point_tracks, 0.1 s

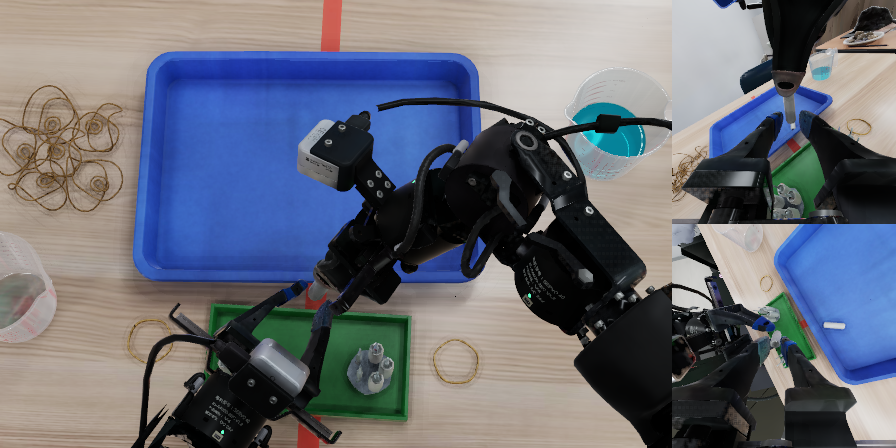R -5 37 779, -58 34 74, 48 -59 65, 13. L -18 61 797, 56 -73 39, 77 63 9, 21. Camera 900, 0 -32 -95
0: (424.8, 218.0, 0.690)
1: (319.5, 282.1, 0.768)
2: (339.1, 257.2, 0.790)
10: (226.5, 414.6, 0.750)
11: (332.6, 312.6, 0.799)
12: (294.7, 281.7, 0.795)

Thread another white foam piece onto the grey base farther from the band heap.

0: (424.4, 216.6, 0.690)
1: (321.6, 278.3, 0.771)
2: (337.6, 257.7, 0.788)
10: (222.4, 420.4, 0.748)
11: (328.9, 317.5, 0.796)
12: (291.1, 287.0, 0.793)
